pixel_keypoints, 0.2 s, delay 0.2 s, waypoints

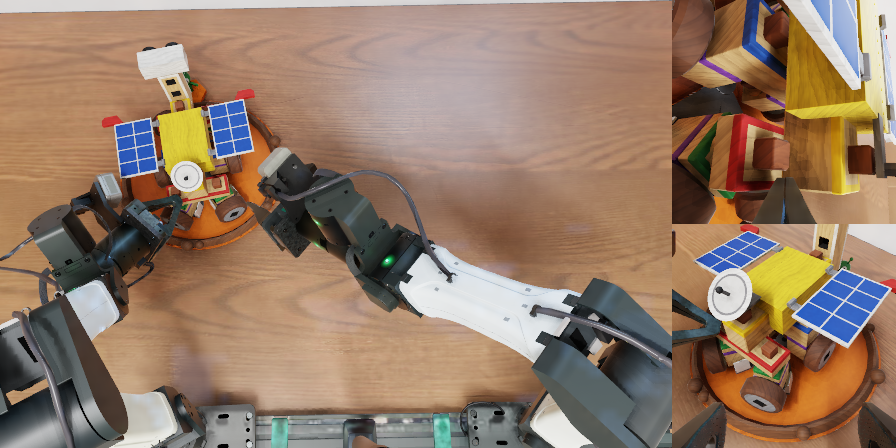R -92 -45 769, -70 -40 59, 63 -74 24, 60. L -245 -32 852, 47 -61 64, 49 -42 -77, 0. Camera 887, 0 -32 -95

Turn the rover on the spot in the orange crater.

R494504498416481500451422498 L245542424311447416304464438
